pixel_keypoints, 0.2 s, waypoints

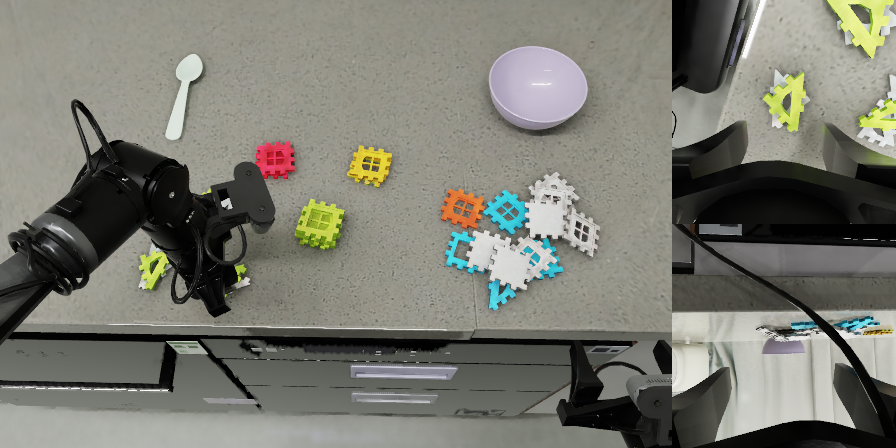R 313 143 643, -7 -66 75, -100 6 -3, 85. L -145 49 706, 16 42 89, -39 -81 45, 57. Camera 715, -3 -45 -89

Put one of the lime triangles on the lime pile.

R837848500 L338513523369536519387619514
